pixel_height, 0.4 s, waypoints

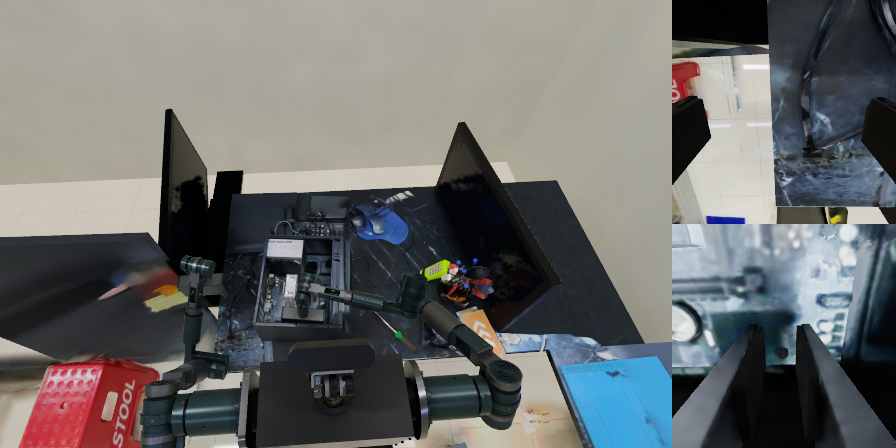R -118 1353 440, -4 100 -1, 100 4 -6, 16. L -455 1257 529, 1 100 3, 100 -1 7, 80. Camera 1393, 0 83 56, 100 0 0

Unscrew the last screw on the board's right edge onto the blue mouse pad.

R305329032500500500499 L214297136
